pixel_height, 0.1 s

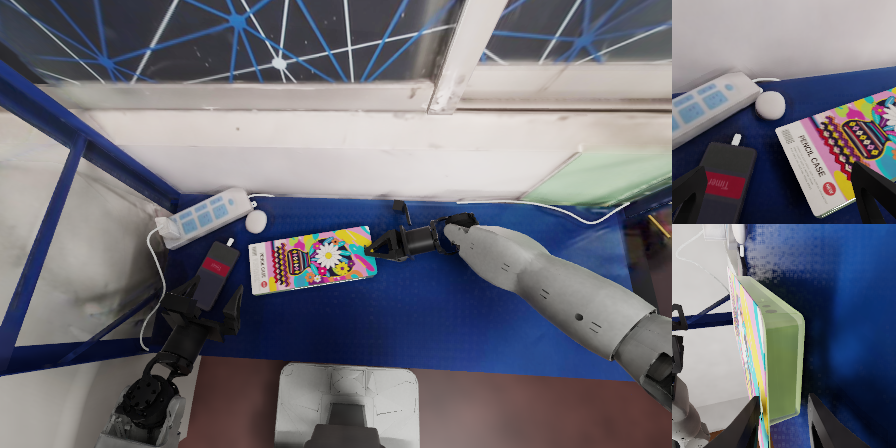R 50 747 159, -94 32 -14, 31 95 5, 30. L -259 625 68, 21 43 88, 97 0 -24, 89. Camera 776, -4 96 29, 100 4 0

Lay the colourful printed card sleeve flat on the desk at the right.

R375252025500500498499 L217286153500500500501
